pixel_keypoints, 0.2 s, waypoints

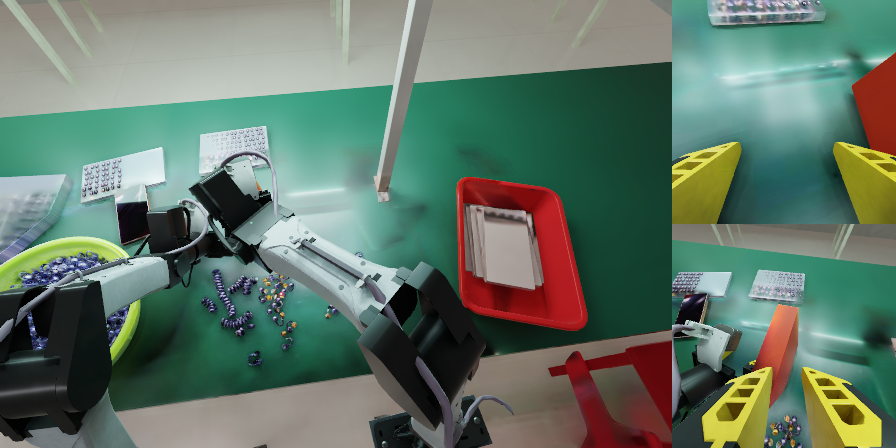R -174 -41 634, -23 -30 93, 95 -29 14, 28. L -295 24 785, 15 -24 96, 99 1 -16, 94. Camera 705, 0 -52 -86

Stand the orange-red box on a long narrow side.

R413517448399478448433468448 L337522433392496442344494438
